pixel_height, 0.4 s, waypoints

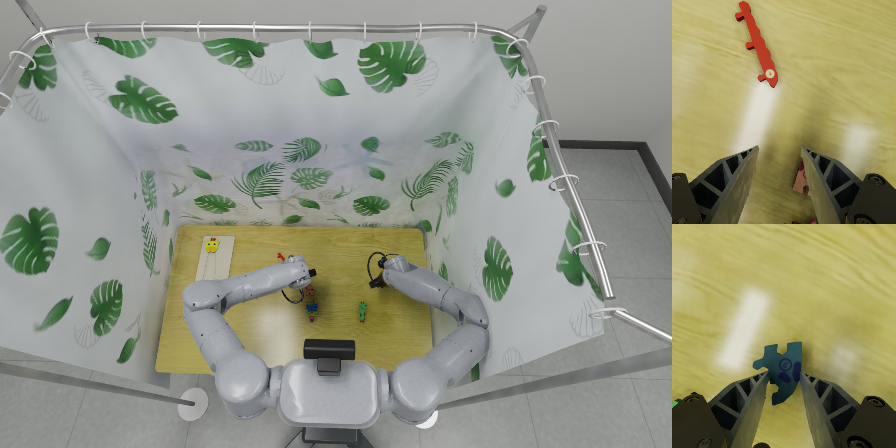R 189 1354 514, -9 97 22, 92 0 39, 23. L -144 1350 515, -9 96 25, 95 0 32, 35. Camera 1407, 0 87 50, 100 0 0

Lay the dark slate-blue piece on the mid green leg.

R371302052500544501493 L289265034498464499499
